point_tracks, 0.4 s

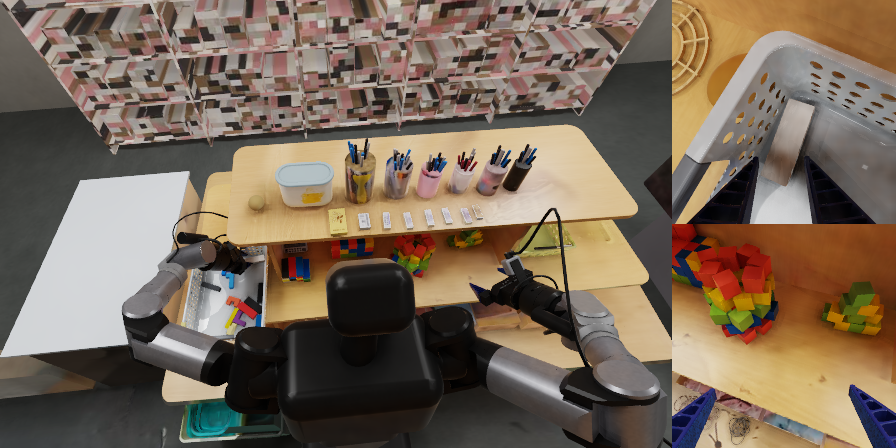R 441 156 1034, -36 -24 90, 89 -38 25, 103. L -317 127 1276, 39 9 91, 57 76 -32, 38. Camera 1151, -2 -57 -82
0: (520.0, 294.5, 0.926)
1: (469.4, 286.2, 1.019)
2: (502.4, 268.4, 1.050)
10: (225.9, 259.0, 1.166)
11: (252.3, 265.5, 1.266)
12: (244.5, 252.8, 1.285)

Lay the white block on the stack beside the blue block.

10: (225.8, 259.4, 1.170)
11: (252.2, 265.9, 1.270)
12: (244.2, 253.0, 1.289)
